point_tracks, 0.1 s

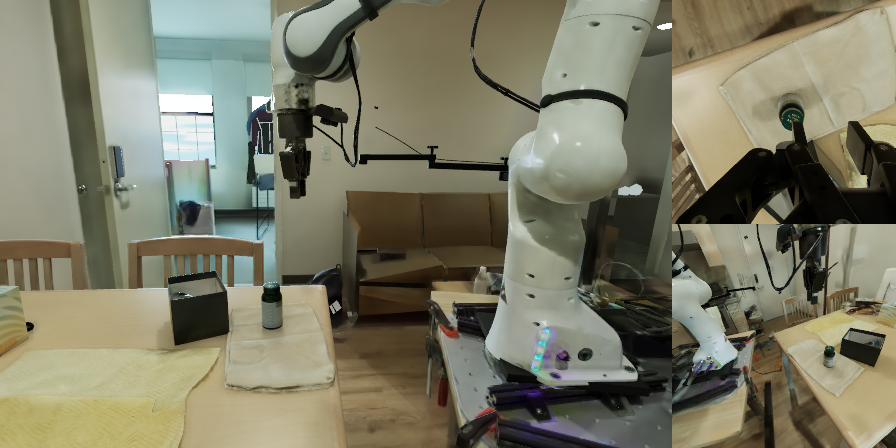R -83 -70 777, 2 98 21, -21 21 -95, 35. Camera 443, 1 -98 -22
0: (295.8, 135.5, 0.752)
1: (302.1, 190.6, 0.803)
2: (294.0, 193.7, 0.750)

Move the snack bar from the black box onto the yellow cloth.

0: (277.1, 146.2, 0.762)
1: (283.6, 199.8, 0.814)
2: (273.7, 203.7, 0.761)
